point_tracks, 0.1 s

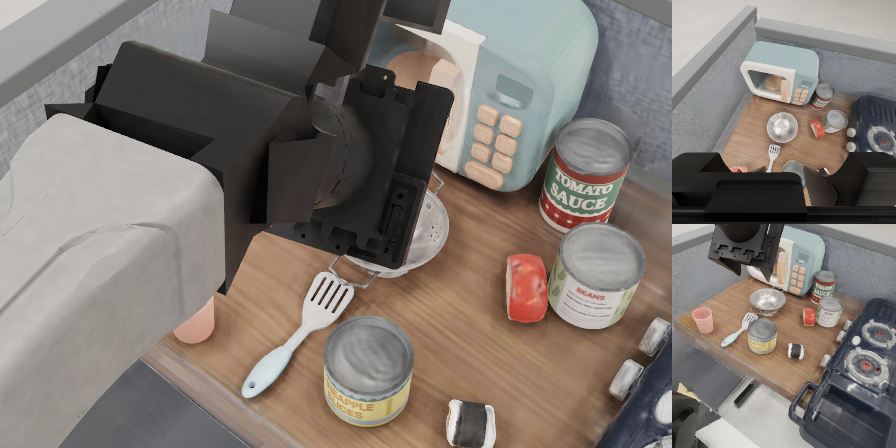R 6 -1 562, 28 -6 96, 92 29 -25, 57. Camera 615, 0 -60 -80
0: (281.9, 237.1, 0.447)
1: (289.8, 205.7, 0.572)
2: (403.6, 241.1, 0.553)

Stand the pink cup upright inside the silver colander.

0: (206.2, 291.9, 0.481)
1: (198.2, 261.0, 0.604)
2: (310.6, 278.0, 0.595)
